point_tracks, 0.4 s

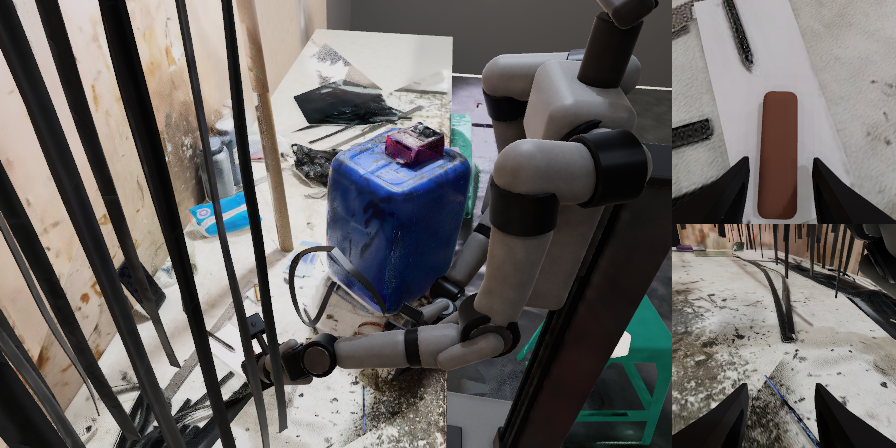R 96 288 985, -58 56 -59, -81 -41 42, 41. L -160 302 1062, -37 23 90, 83 -35 43, 40. Camera 920, 0 -78 -62
0: (414.8, 328.9, 1.055)
1: (398.2, 379.0, 0.972)
2: (371.6, 362.5, 0.998)
10: (275.4, 368.2, 0.954)
11: (272.9, 360.0, 1.075)
12: (247.7, 373.4, 1.049)

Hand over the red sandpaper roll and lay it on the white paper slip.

0: (414.8, 328.9, 1.055)
1: (398.4, 379.2, 0.972)
2: (371.3, 362.3, 0.998)
10: (270.5, 352.0, 0.920)
11: (269.4, 345.1, 1.041)
12: (242.9, 358.1, 1.016)
